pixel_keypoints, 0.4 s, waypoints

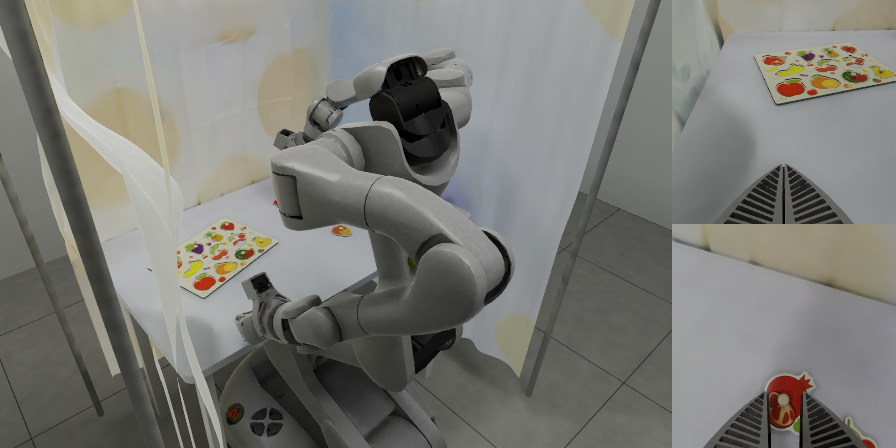R -165 -97 1654, -40 61 69, 49 -50 72, 28. L -211 211 1168, -49 14 86, 79 -35 51, 0. Base. Camera 895, 0 -83 -56

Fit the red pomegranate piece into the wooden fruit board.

R459421506441466504451453508 L426643500410638500402644500 B500500500
